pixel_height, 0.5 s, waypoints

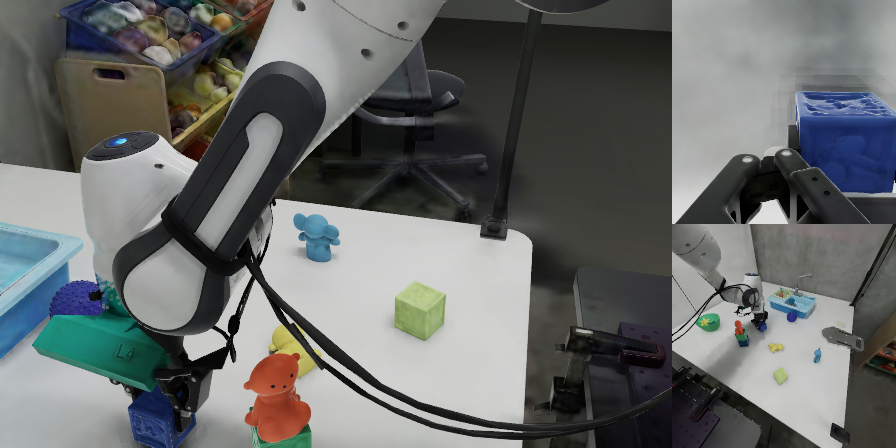R -203 602 592, -1 100 0, -91 -1 41, 55. Camera 644, 0 50 86, 100 0 0

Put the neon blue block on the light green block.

R164403061500500499460
